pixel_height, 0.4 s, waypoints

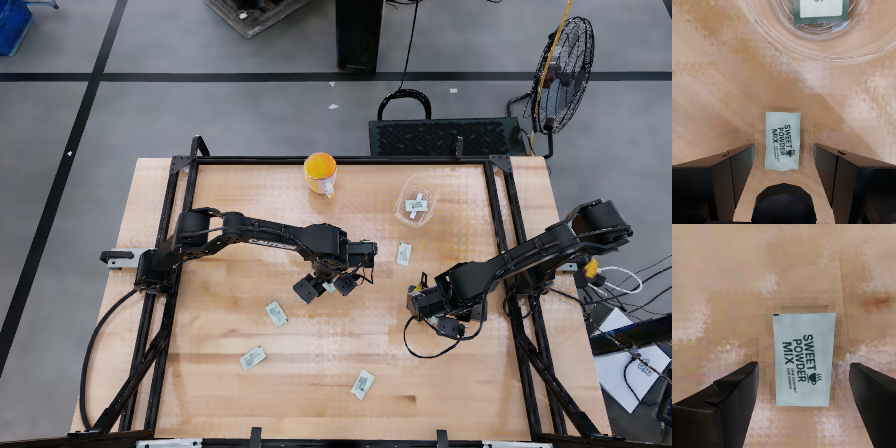R 248 1001 221, 0 100 0, -98 0 18, 48. L -28 1000 302, 1 100 0, 71 -1 70, 49. Camera 1025, -1 91 41, 100 1 0

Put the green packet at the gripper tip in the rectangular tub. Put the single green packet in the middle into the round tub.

R438311011500499499492 L328280010500500501491
